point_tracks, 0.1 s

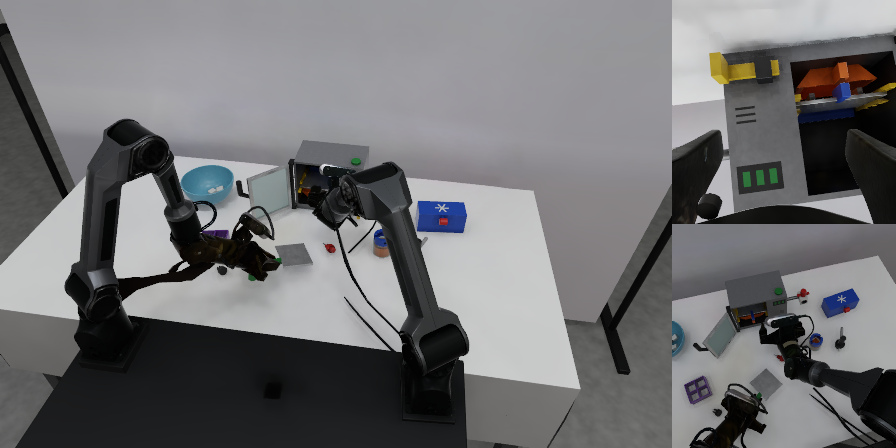R 9 -70 1277, 9 -20 98, -98 -20 5, 88. L -152 90 1160, 64 23 74, -53 -57 63, 16. Camera 888, 0 -76 -65
0: (335.2, 204.6, 1.160)
1: (359.6, 201.4, 1.275)
2: (319.0, 193.1, 1.280)
10: (231.6, 252.8, 1.071)
11: (268.5, 257.5, 1.171)
12: (275.3, 267.0, 1.148)

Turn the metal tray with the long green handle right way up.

0: (335.6, 196.5, 1.116)
1: (352.3, 202.0, 1.239)
2: (314.7, 188.5, 1.232)
10: (228.8, 244.6, 1.057)
11: (267.8, 251.4, 1.152)
12: (272.5, 255.3, 1.139)
